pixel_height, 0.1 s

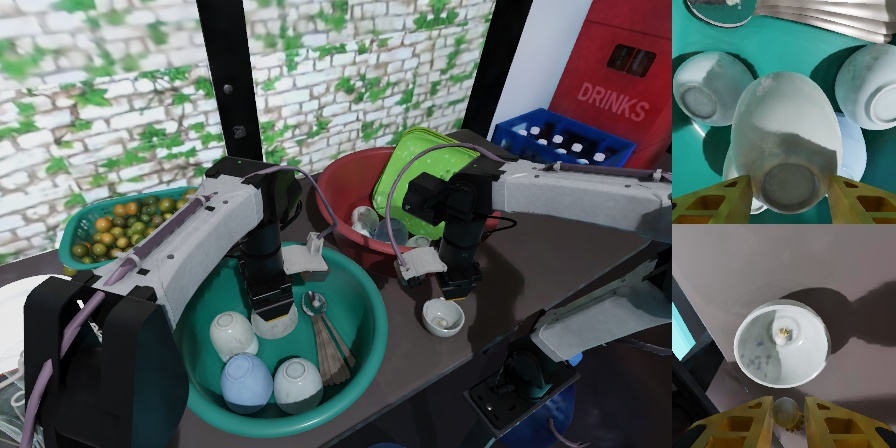R 204 531 410, 3 100 0, -15 1 99, 15. L -110 495 356, -2 100 0, 40 1 -92, 37. Camera 651, 0 67 74, 100 0 0

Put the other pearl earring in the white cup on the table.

R447300088499495503496 L276317120498500498463
